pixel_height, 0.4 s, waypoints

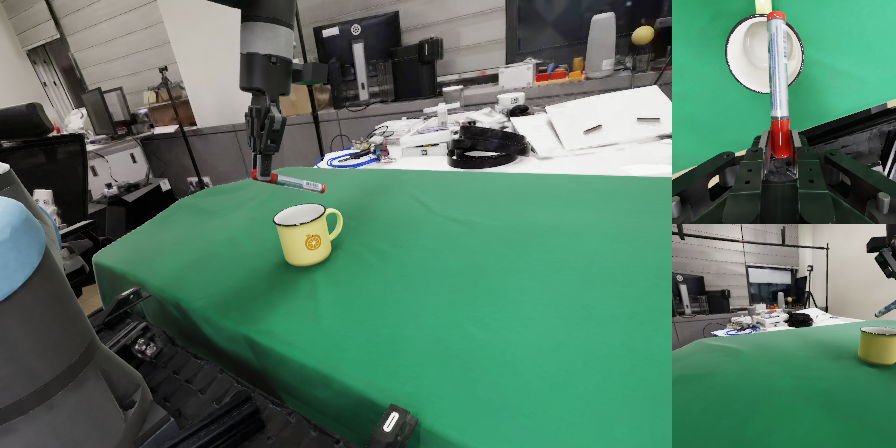R -139 124 565, -27 95 -14, 48 0 -88, 17. Camera 314, -7 39 92, 99 17 0

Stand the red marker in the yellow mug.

R258167186483500531483
